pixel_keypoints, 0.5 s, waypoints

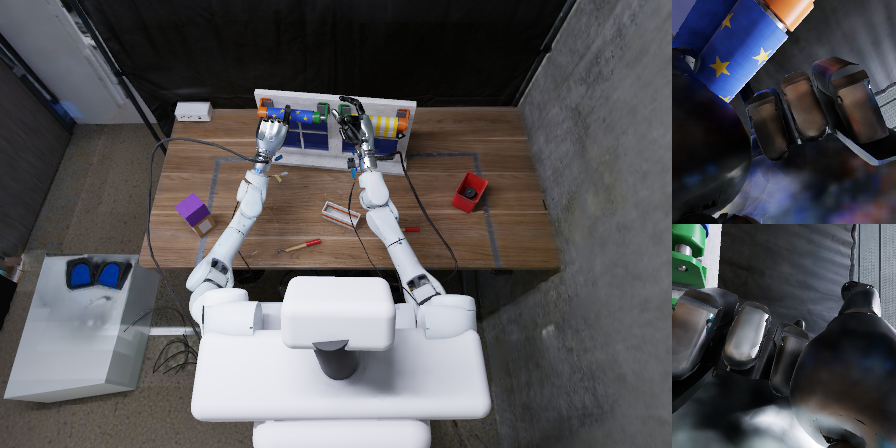R 5 -348 1190, -79 -56 -26, -34 75 -57, 52, tips -28 -130 246, -26 -195 247, -5 -142 145, 20 -138 143, 37 -147 131. L -166 -360 1329, 12 -73 67, 3 -68 -74, 40, tips -45 142 232, -45 193 230, -20 155 132, 0 156 130, 15 166 116. Camera 1308, -2 -46 -89

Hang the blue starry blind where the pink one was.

R532363500507315502498338498t500499500i500500500r500500500 L443370500450325497451353503t498496501i499503501
